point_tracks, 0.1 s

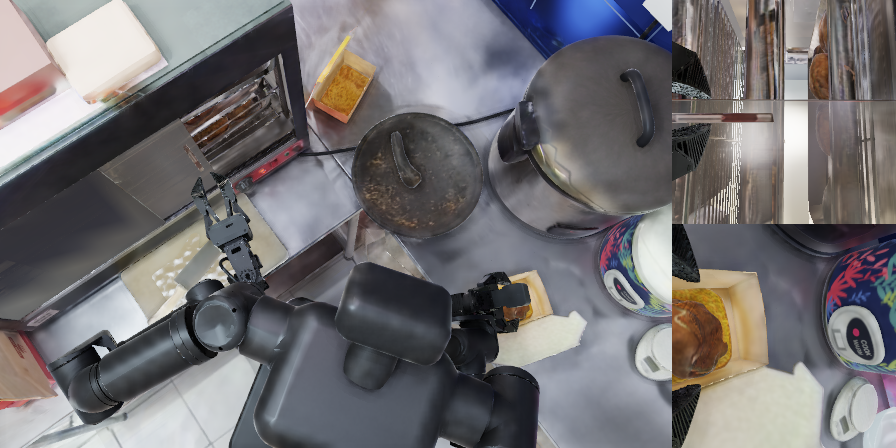R 444 193 1315, 71 8 70, 14 96 -24, 83. L -278 -99 1134, -44 -85 29, -90 43 -10, 23. Camera 1428, 0 -24 -97
0: (490.3, 303.0, 1.231)
1: (510.3, 281.2, 1.328)
2: (519.3, 322.6, 1.302)
10: (227.3, 225.3, 1.099)
11: (197.1, 181.7, 1.132)
12: (215.4, 173.4, 1.137)

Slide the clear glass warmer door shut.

0: (491.7, 303.4, 1.222)
1: (511.5, 281.2, 1.319)
2: (521.0, 322.9, 1.294)
10: (227.3, 225.2, 1.099)
11: (197.2, 181.6, 1.132)
12: (215.2, 173.4, 1.136)
